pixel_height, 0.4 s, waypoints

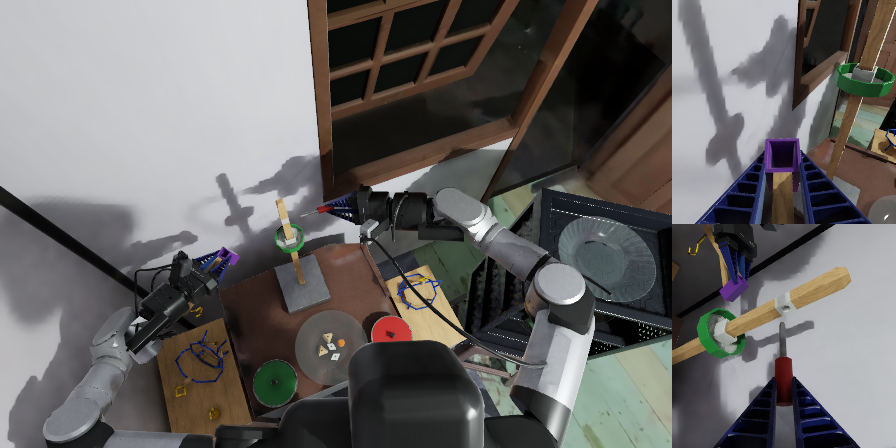R -29 844 477, -96 23 12, -15 -87 48, 16. L -308 970 410, 57 21 80, 82 -3 -58, 29. Camera 1342, -1 89 46, 100 1 0

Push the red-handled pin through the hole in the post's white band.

R328205503500499499485 L225255373500500500471
